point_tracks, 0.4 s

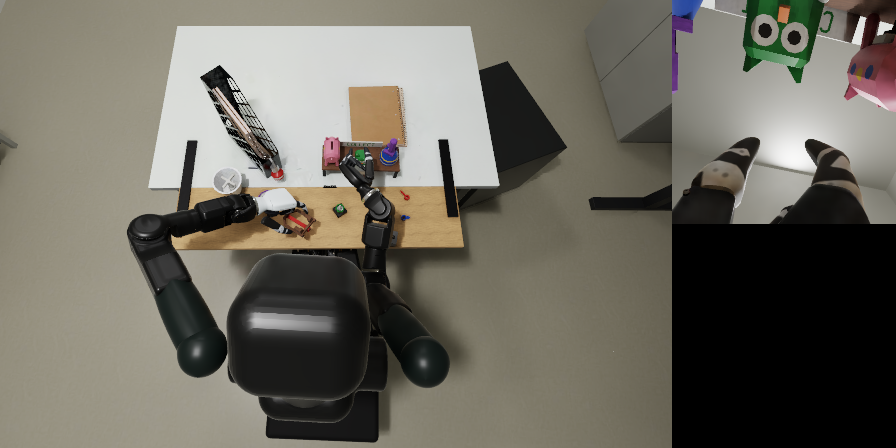R 68 -234 1069, 2 -94 33, -98 5 20, 35, tips 8 44 211, 14 93 203, -3 55 138, -25 64 135, -47 75 136. L -121 -11 1116, 59 61 53, 60 -77 22, 72, tips 4 29 178, 14 148 185, 25 88 133, 47 96 126, 69 107 120. Camera 1120, 1 -32 -95
0: (357.9, 183.8, 1.030)
1: (366.5, 148.2, 1.064)
2: (349.1, 149.8, 1.075)
3: (0.008, 0.044, 0.211)
4: (0.014, 0.093, 0.203)
5: (-0.003, 0.055, 0.138)
6: (-0.025, 0.064, 0.135)
7: (-0.047, 0.075, 0.136)
10: (273.4, 196.7, 1.053)
11: (307.6, 209.8, 1.126)
12: (289.9, 231.6, 1.106)
13: (0.004, 0.029, 0.178)
14: (0.014, 0.148, 0.185)
15: (0.025, 0.088, 0.133)
16: (0.047, 0.096, 0.126)
17: (0.069, 0.107, 0.120)

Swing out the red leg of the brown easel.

0: (358.1, 197.0, 1.045)
1: (360.6, 156.3, 1.030)
2: (347.0, 159.5, 1.058)
3: (0.008, 0.045, 0.211)
4: (0.014, 0.092, 0.203)
10: (254.1, 188.6, 1.051)
11: (291.7, 202.8, 1.069)
12: (284.1, 215.1, 1.058)
